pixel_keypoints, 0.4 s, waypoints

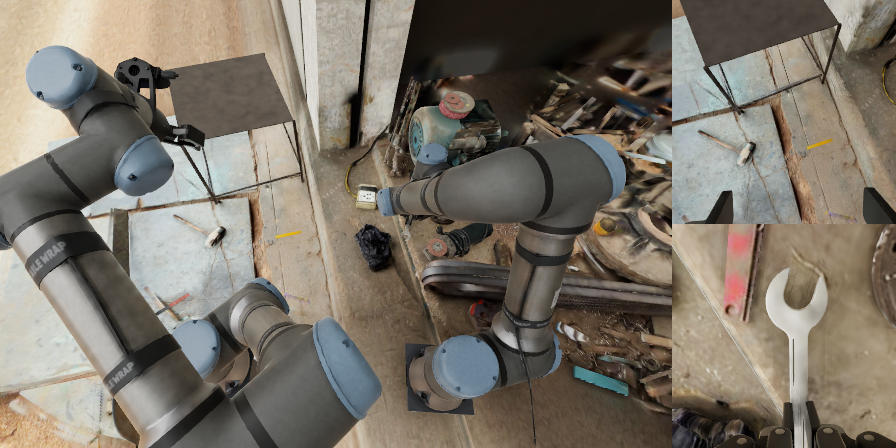R 254 -11 1207, -5 59 81, 95 27 -14, 12. L -332 -166 735, 2 5 100, 100 5 -2, 87. Camera 1073, 2 -50 -87

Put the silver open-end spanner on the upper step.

R579462496568494496573496497
